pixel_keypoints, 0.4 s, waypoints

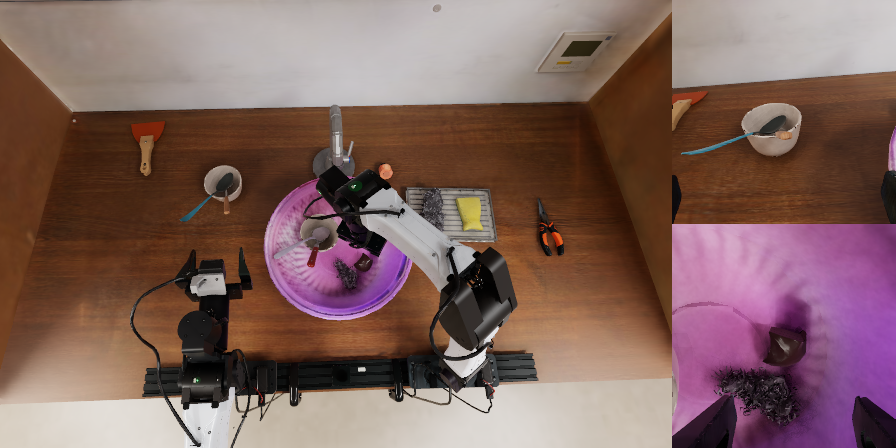R 73 40 823, 16 34 93, 86 41 -30, 53. L -249 64 759, -9 -88 47, 99 -4 13, 94. Camera 915, 1 -36 -93

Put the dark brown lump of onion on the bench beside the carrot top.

R519502509511518509541540505 L379630500
